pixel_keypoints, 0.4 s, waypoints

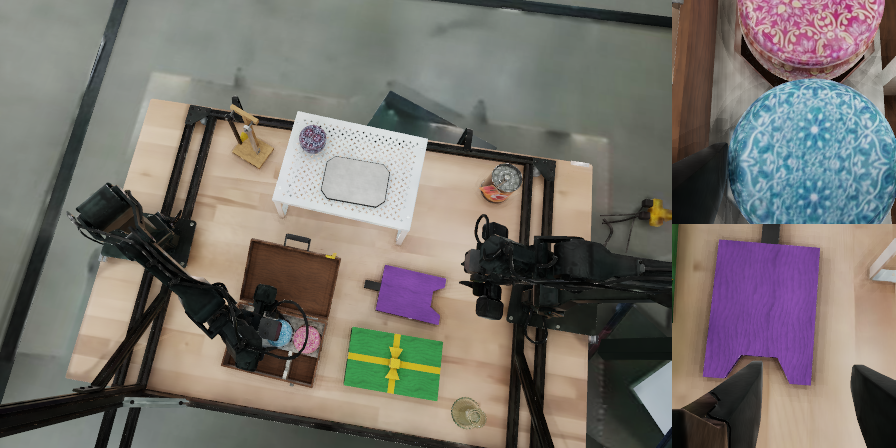R 268 101 937, -46 17 87, 17 -95 27, 34. L -141 254 1072, 52 35 78, -23 94 -27, 63. Camera 1147, 0 -27 -96

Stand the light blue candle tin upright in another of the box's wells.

R676567500628595499630553501 L406647500435693497446632501
